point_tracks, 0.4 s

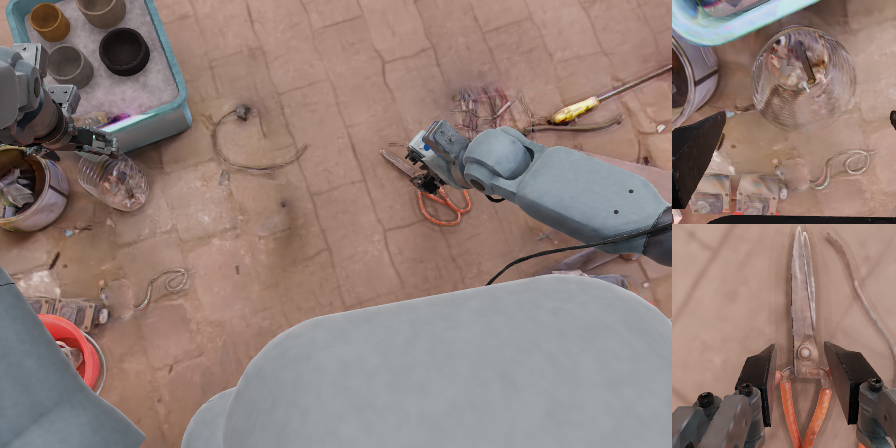R 161 -97 1200, -27 -1 96, 61 -78 16, 33. L -422 -110 1041, 0 21 98, 100 -1 0, 100. Camera 1189, 0 -21 -98
0: (444.5, 169.8, 1.084)
1: (409.8, 184.9, 1.195)
2: (425.6, 164.3, 1.204)
10: (57.8, 134.5, 0.924)
11: (124.3, 159.3, 1.041)
12: (53.9, 159.7, 1.041)

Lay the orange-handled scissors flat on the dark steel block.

0: (444.4, 170.9, 1.097)
1: (409.9, 185.8, 1.208)
2: (425.8, 165.2, 1.217)
10: (57.6, 134.7, 0.924)
11: (124.6, 159.4, 1.041)
12: (53.5, 159.9, 1.041)
